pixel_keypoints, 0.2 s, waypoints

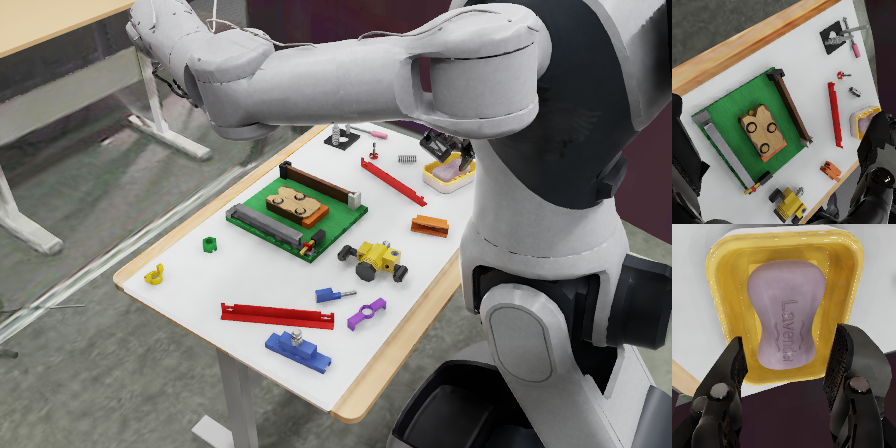R 278 -148 1482, -11 70 71, -60 -61 51, 56. L -237 -285 1236, 14 12 98, 77 -63 -3, 108. Camera 883, 0 -77 -64

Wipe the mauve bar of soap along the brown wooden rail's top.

R629350505629425503605396505 L359250500406253500355317500
